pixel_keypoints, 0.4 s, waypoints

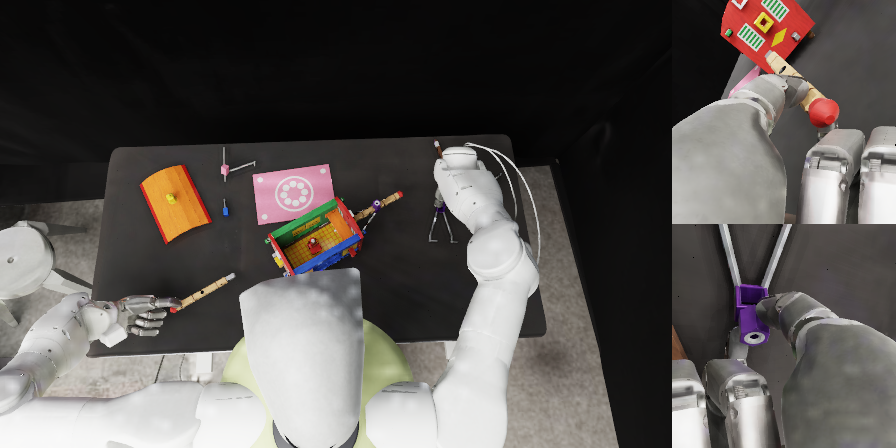R 296 -61 1285, -4 71 70, -54 58 -61, 17, tips -39 -80 197, -36 -103 195, -20 -74 103, 1 -77 96, 20 -84 87. L -381 198 1129, 100 0 2, -2 33 94, 13, tips -41 82 195, -40 103 195, -20 74 102, 0 76 96, 18 82 86. Camera 1217, 1 -33 -94

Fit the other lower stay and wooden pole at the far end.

R624382389614438393612444400m500500500 L298620500348620495346619505t500500500m500500500
